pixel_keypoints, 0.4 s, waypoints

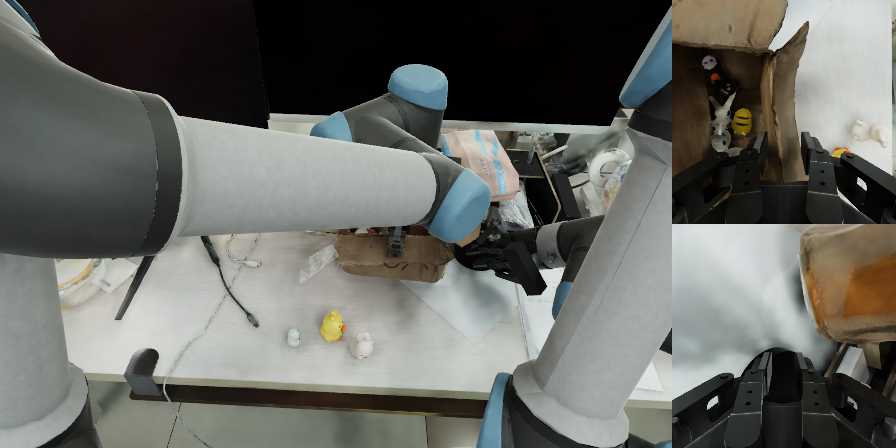R 284 65 905, -50 17 85, -51 -85 -14, 22. L 106 30 784, 0 73 69, -22 67 -71, 29. Camera 720, 0 -72 -69

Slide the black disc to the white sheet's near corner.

R697513529651538527642513528 L568445500560532513562520487
